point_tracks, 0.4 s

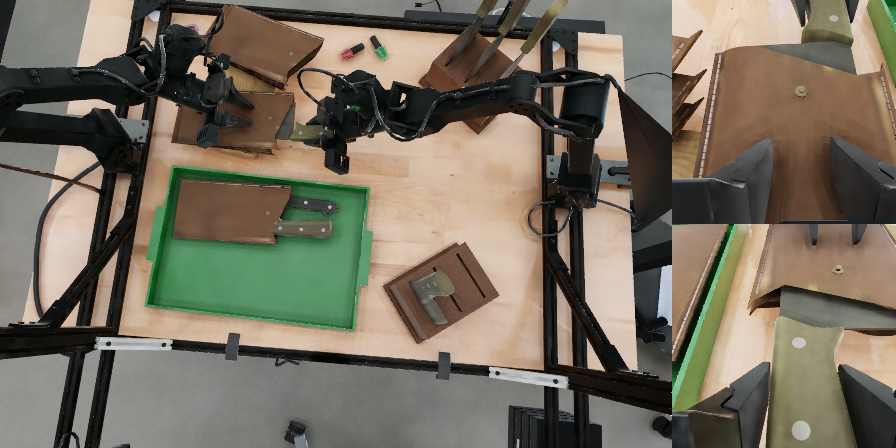R -50 -181 951, -80 8 59, 8 -97 23, 33. L -178 -220 955, 78 21 59, -10 97 -20, 28. Camera 967, 1 -20 -98
0: (360.9, 121.5, 0.880)
1: (309.6, 146.0, 0.945)
2: (312.0, 121.5, 0.957)
10: (189.9, 92.2, 0.884)
11: (245.8, 125.3, 0.950)
12: (249.1, 103.3, 0.960)

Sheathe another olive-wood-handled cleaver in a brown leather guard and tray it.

0: (347.3, 121.5, 0.883)
1: (297.4, 137.7, 0.950)
2: (298.5, 128.5, 0.955)
10: (189.9, 92.2, 0.884)
11: (245.8, 125.3, 0.950)
12: (249.1, 103.2, 0.960)
